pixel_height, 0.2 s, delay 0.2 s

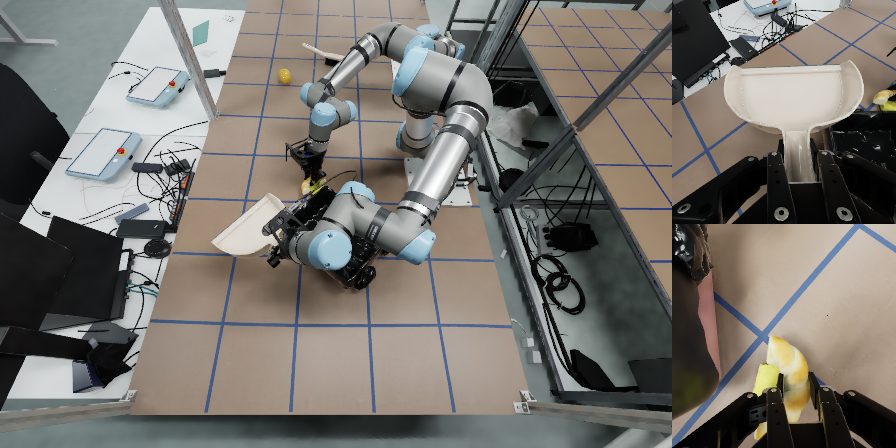R -75 954 727, -19 97 -16, -65 0 76, 31. L -133 748 343, -45 81 38, 65 0 76, 30. Camera 999, 3 87 48, 100 -3 0

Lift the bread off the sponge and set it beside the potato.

R306173068500500500469 L280245251500500500470
